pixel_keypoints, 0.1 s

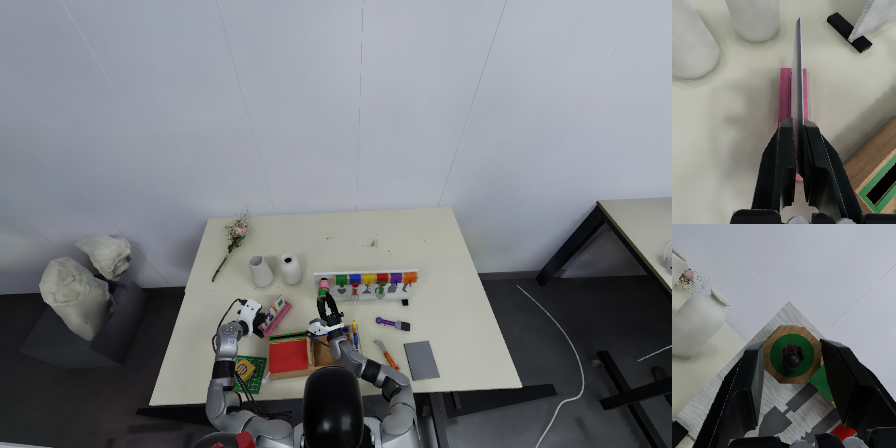R -41 242 973, -34 -86 38, 68 -50 -54, 37. L -245 319 1034, 44 -9 89, 84 39 -38, 4. Camera 1076, -3 -65 -76

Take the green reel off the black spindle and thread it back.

R500664500486611490489608511 L407656503433638505430635501
